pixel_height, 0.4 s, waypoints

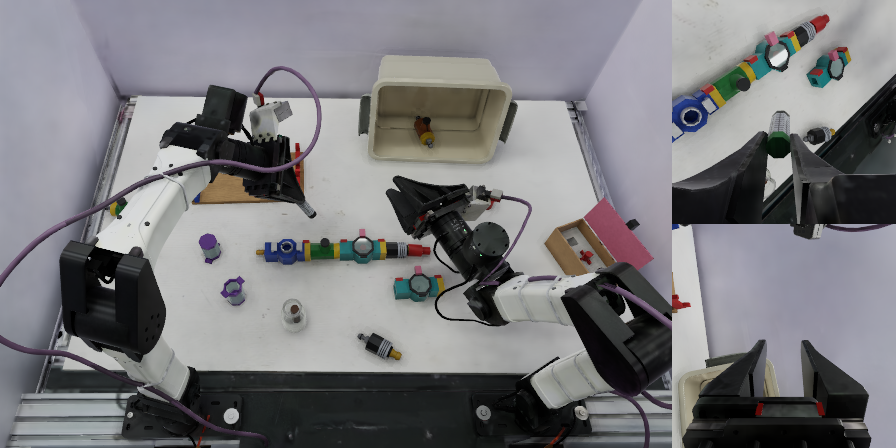R 116 718 516, -51 -12 85, 21 -98 -2, 34. L -64 742 517, 67 68 28, 73 -59 -34, 15. Camera 954, 1 85 52, 100 -1 0

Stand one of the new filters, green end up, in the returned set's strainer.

R400186241502500502499 L283219141527506562485
